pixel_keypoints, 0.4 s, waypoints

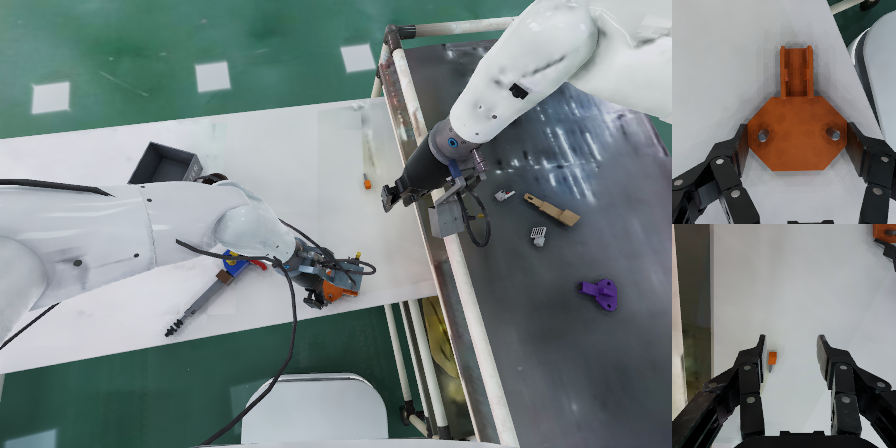R 126 -41 683, -15 29 94, -94 27 -23, 41. L -12 150 793, 28 38 88, -21 92 -33, 76. Camera 809, 5 -32 -95

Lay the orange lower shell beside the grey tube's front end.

R582435500574464501546476499 L400566407433606418434570411
